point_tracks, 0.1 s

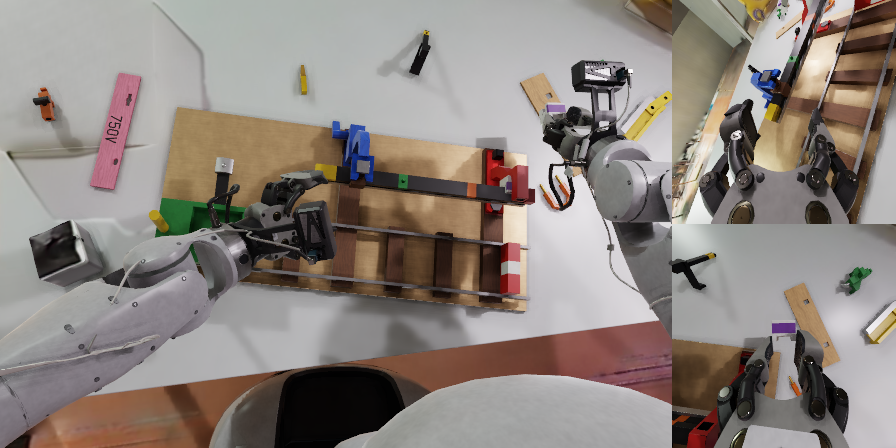R 358 -167 891, -13 -53 84, 99 -1 15, 30. L -20 -30 775, 71 -42 56, 23 90 37, 71. Camera 868, 14 -23 -96
0: (595.5, 152.0, 0.790)
1: (542.3, 120.9, 0.888)
2: (570.9, 121.6, 0.895)
10: (253.9, 239.7, 0.707)
11: (329.5, 231.4, 0.792)
12: (313.7, 172.4, 0.758)

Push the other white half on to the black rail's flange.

0: (610.5, 193.7, 0.775)
1: (564.5, 158.1, 0.876)
2: (576.2, 158.5, 0.879)
10: (254.0, 239.8, 0.707)
11: (329.6, 231.5, 0.792)
12: (313.8, 172.5, 0.758)
